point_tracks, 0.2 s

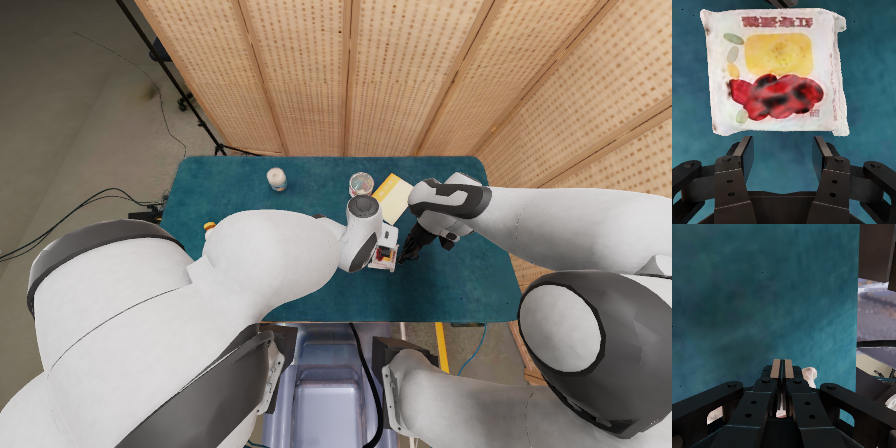R 229 122 768, -39 75 54, -21 51 -84, 2. L 113 98 785, 16 43 89, -28 88 -37, 45. Camera 846, 0 -37 -93
0: (422.5, 234.1, 0.703)
1: (401.7, 257.0, 0.777)
2: (401.9, 261.0, 0.759)
10: (366.6, 239.3, 0.678)
11: (365.6, 260.2, 0.773)
12: (369.8, 243.2, 0.797)

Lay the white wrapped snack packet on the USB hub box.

0: (405.7, 233.7, 0.693)
1: (385.9, 256.6, 0.768)
2: (385.7, 260.3, 0.751)
10: (353.6, 240.1, 0.665)
11: (355.7, 261.2, 0.759)
12: (360.2, 243.9, 0.783)
